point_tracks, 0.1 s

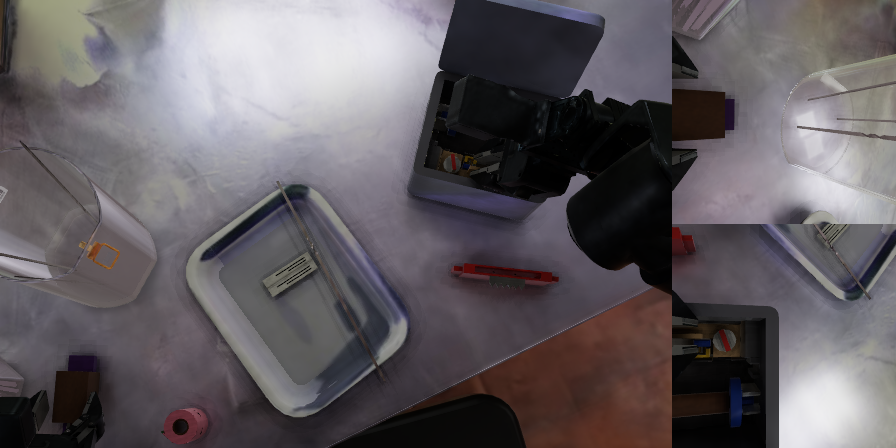R 171 -63 923, -35 8 93, 25 -95 18, 14. L -305 207 936, 2 -48 88, 100 3 -1, 51. Camera 1006, 0 -19 -98
0: (552.6, 149.5, 0.811)
1: (485.2, 181.9, 0.920)
2: (491.8, 153.3, 0.926)
10: (31.1, 486.4, 0.830)
11: (99.1, 407.3, 0.935)
12: (36.4, 405.4, 0.936)

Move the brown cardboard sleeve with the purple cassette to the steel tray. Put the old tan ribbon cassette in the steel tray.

0: (551.1, 151.3, 0.817)
1: (484.3, 183.0, 0.926)
2: (490.9, 154.8, 0.932)
10: (35.5, 482.2, 0.839)
11: (102.6, 404.2, 0.944)
12: (39.9, 402.2, 0.944)
